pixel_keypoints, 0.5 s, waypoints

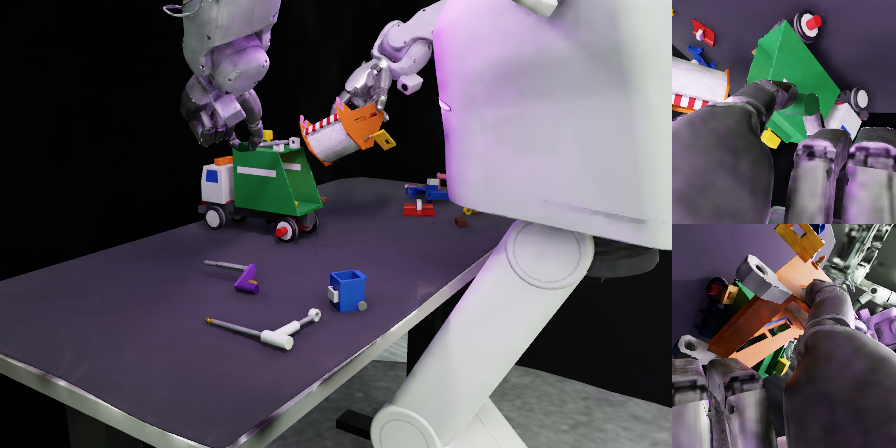R 58 -219 1294, 3 83 -56, 81 -35 -48, 82, tips -50 -49 202, -52 -147 200, -18 -75 99, 1 -78 91, 19 -87 80. L -147 -128 1027, 34 75 57, -85 -2 53, 13, tips -40 85 193, -39 107 194, -17 75 101, 3 76 93, 21 82 84. Camera 338, 0 -97 -26

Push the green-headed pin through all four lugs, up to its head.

R522279489514352486538335502t500500500i500500500 L361277487391374485401372492t500500500i500500500
